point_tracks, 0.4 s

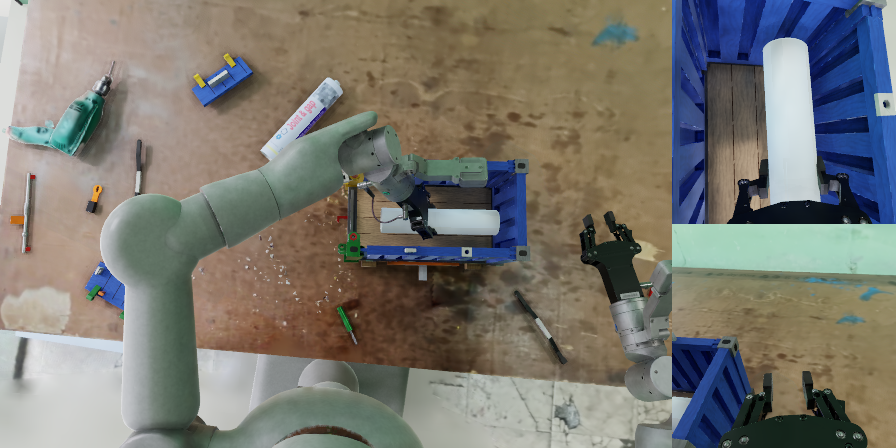R 442 -1 898, -14 -92 38, 99 -14 3, 29. L 174 -10 1003, 50 38 78, -2 90 -43, 44. Camera 1150, 0 -12 -99
0: (624.9, 292.5, 0.853)
1: (585.8, 225.4, 0.897)
2: (614.6, 221.3, 0.899)
10: (403.6, 191.1, 0.909)
11: (430.1, 234.3, 0.989)
12: (428.4, 203.5, 1.017)

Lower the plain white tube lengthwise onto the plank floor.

0: (624.7, 292.6, 0.853)
1: (585.6, 225.5, 0.897)
2: (614.5, 221.3, 0.899)
10: (403.6, 199.1, 0.949)
11: (428.6, 229.7, 1.038)
12: (428.1, 220.4, 1.046)
